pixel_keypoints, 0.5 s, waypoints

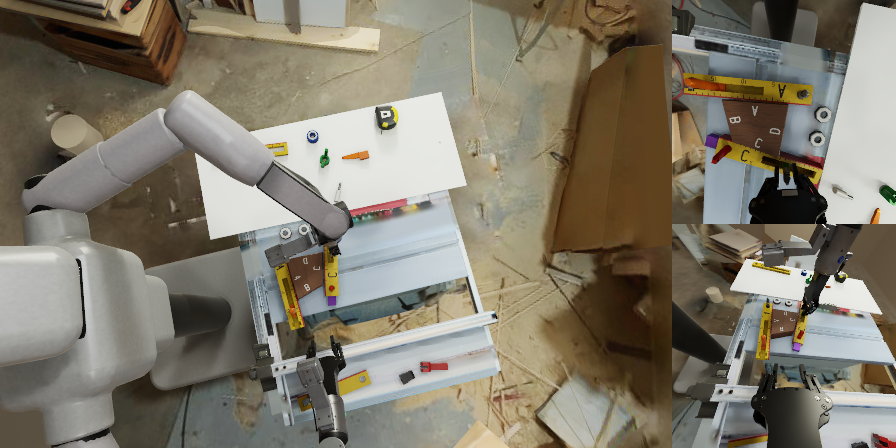R -29 282 995, -11 -62 78, 96 -27 -8, 38. L -16 51 1117, -1 19 98, -39 -90 17, 24. Camera 1135, 0 -19 -98

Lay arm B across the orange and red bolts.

R505760445485718470503687464 L494513460491511465498539464
